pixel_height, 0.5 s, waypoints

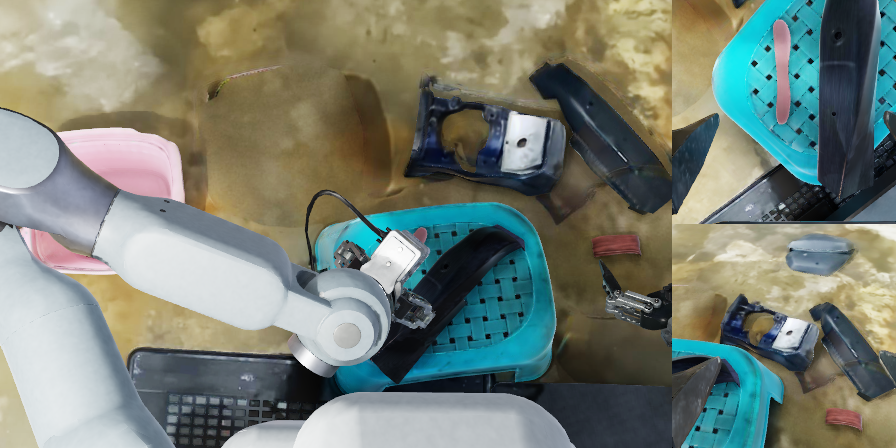R 387 1055 192, -20 58 79, 96 -3 26, 101. L 77 1110 166, 23 93 28, 77 0 -64, 101. Camera 1444, 0 98 21, 100 0 0

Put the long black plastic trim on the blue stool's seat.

done
